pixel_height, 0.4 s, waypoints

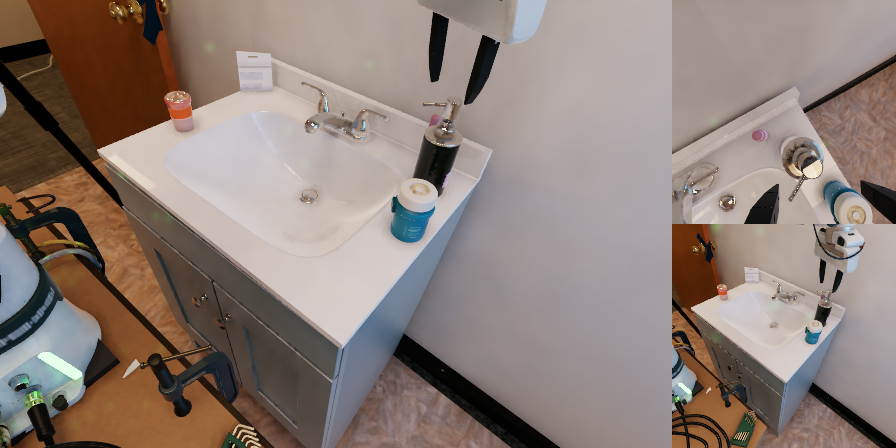R 190 223 529, 9 100 0, 40 -3 -91, 80. Camera 432, 5 71 70, 100 -7 0

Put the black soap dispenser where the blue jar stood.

R457087202503500504501
